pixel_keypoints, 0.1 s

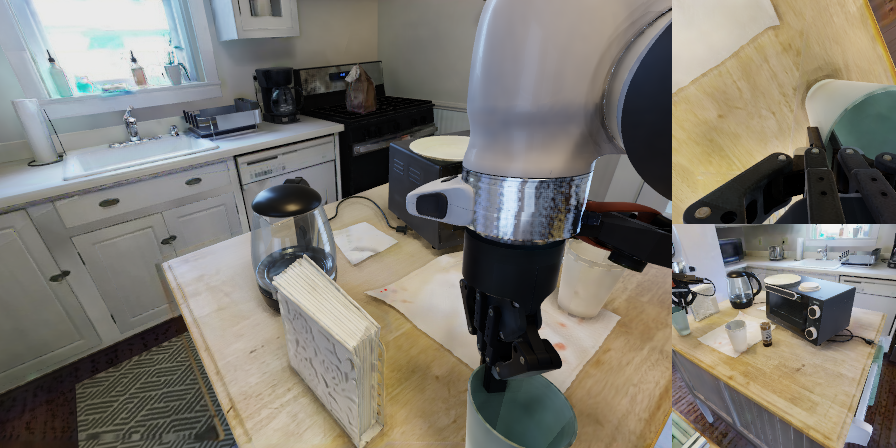R 161 155 334, 7 93 36, 5 36 -93, 6. Camera 422, -6 -88 -48

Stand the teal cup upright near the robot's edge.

R666574508648716497658739515
